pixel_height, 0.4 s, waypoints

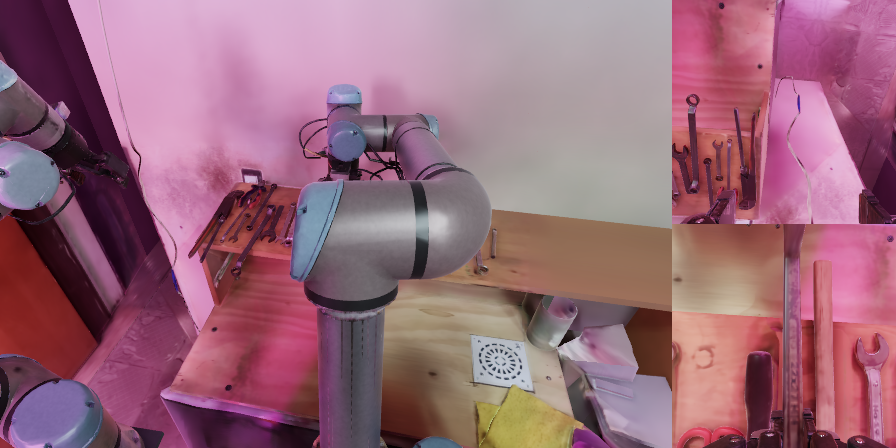R 17 642 846, 0 100 0, -99 0 13, 16. L -471 453 687, 5 88 48, -99 -1 11, 88. Camera 1029, 0 63 77, 100 0 0

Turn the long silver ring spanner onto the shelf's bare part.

R395206376500465500484
